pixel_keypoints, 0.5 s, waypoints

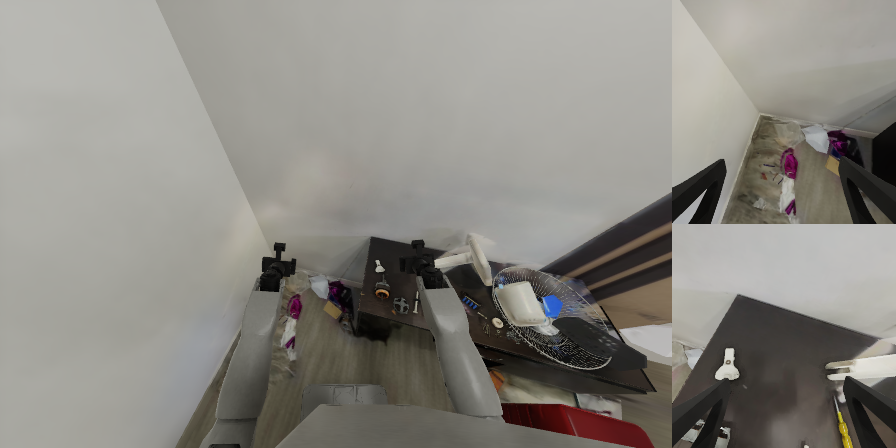R 338 149 836, 8 -19 98, 99 -10 -10, 89. L -242 163 841, -10 -17 98, 99 11 12, 89. Base. Camera 958, 0 -66 -75

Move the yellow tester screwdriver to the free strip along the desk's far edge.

B520515508
